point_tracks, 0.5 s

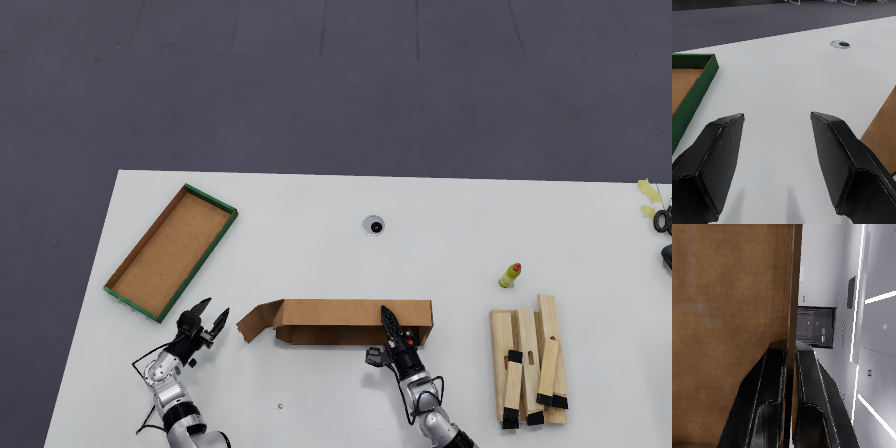R 97 175 1018, -36 -81 46, -1 -49 -87, 3. L -253 176 1077, 47 -64 60, 87 42 -24, 43. Camera 1137, -2 -45 -89
0: (410.0, 367.7, 0.962)
1: (383.9, 313.3, 1.027)
2: (384.6, 309.5, 1.008)
10: (179.2, 352.0, 1.005)
11: (228.9, 314.0, 1.069)
12: (204.5, 300.3, 1.085)

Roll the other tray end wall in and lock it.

0: (410.2, 368.1, 0.963)
1: (383.7, 314.3, 1.030)
2: (384.3, 310.7, 1.013)
10: (193.9, 364.9, 0.999)
11: (246.8, 331.0, 1.062)
12: (223.5, 314.2, 1.080)
